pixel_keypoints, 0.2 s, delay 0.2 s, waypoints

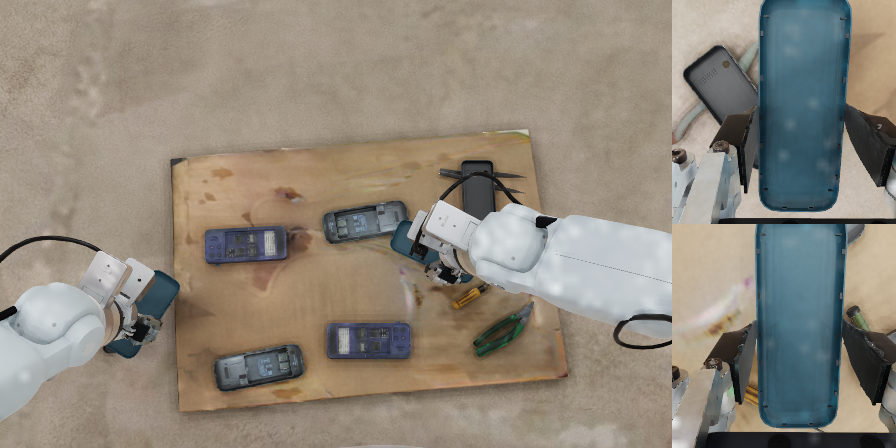R 150 40 1321, -20 4 98, 43 -89 13, 52. L -285 134 1299, 10 6 99, 86 50 -12, 52. Camera 1391, 0 -25 -97

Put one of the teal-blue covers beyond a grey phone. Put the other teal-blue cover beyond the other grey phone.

R599487511568519511576465508 L319635501361655499337614501
